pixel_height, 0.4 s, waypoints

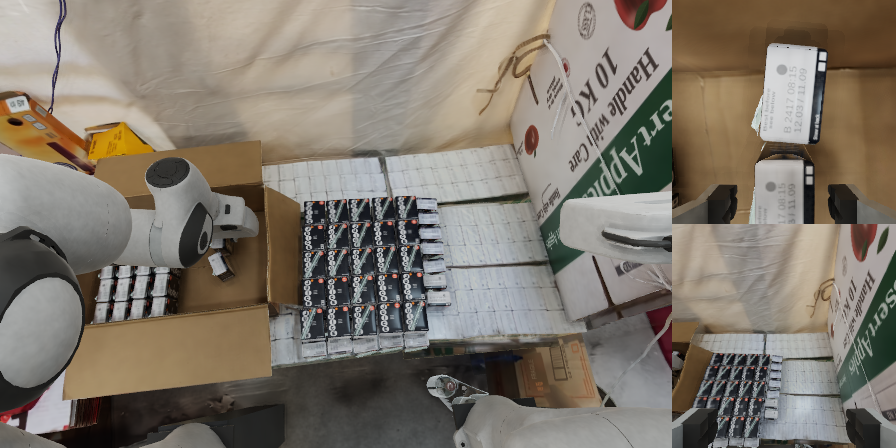R 271 299 149, -5 83 55, 100 0 8, 78. L -270 795 315, 0 100 -2, 100 0 6, 56. Camera 859, 0 91 41, 100 0 0

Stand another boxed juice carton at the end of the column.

R638207560 L219238060501500500501
